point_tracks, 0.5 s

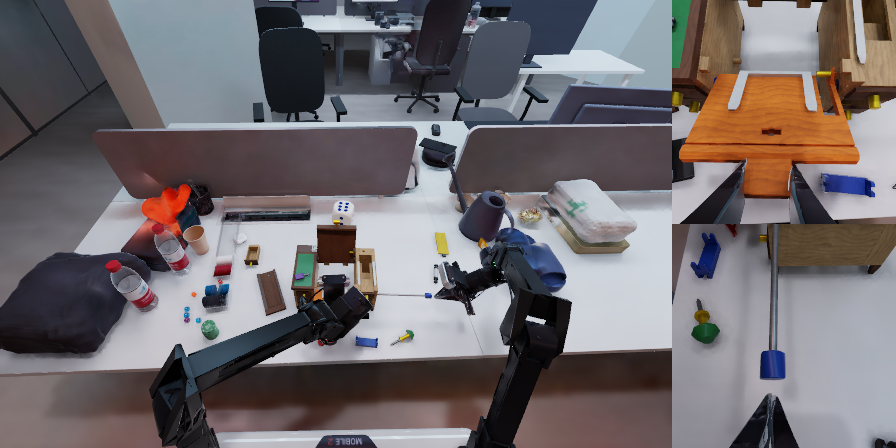R 310 217 870, -72 47 52, 3 -72 69, 0. L -5 232 775, 0 10 99, 100 2 -1, 30. Camera 865, 1 -69 -72
0: (477.6, 281.4, 0.808)
1: (439.7, 298.9, 0.863)
2: (438.3, 293.0, 0.877)
10: (333.8, 320.8, 0.656)
11: (343.6, 310.6, 0.775)
12: (325.0, 310.3, 0.776)

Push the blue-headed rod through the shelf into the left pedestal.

0: (477.6, 281.4, 0.808)
1: (439.7, 298.9, 0.863)
2: (438.3, 292.9, 0.877)
10: (334.4, 309.8, 0.698)
11: (341.0, 301.5, 0.817)
12: (328.7, 301.3, 0.817)
